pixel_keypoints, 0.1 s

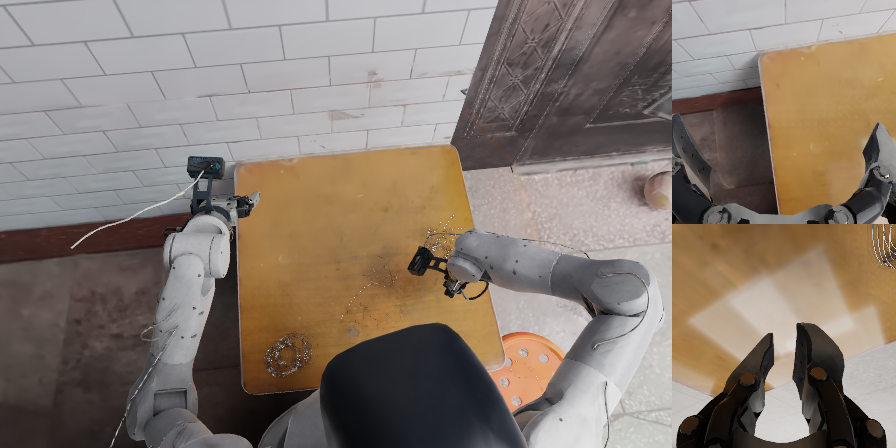R 304 166 1292, 3 39 92, 52 -79 32, 15. L -232 -69 1064, 4 -51 86, 100 2 -3, 126. Camera 1300, -2 -40 -91

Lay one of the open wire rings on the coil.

R610564507599594506606574508 L380494500428454500359452500
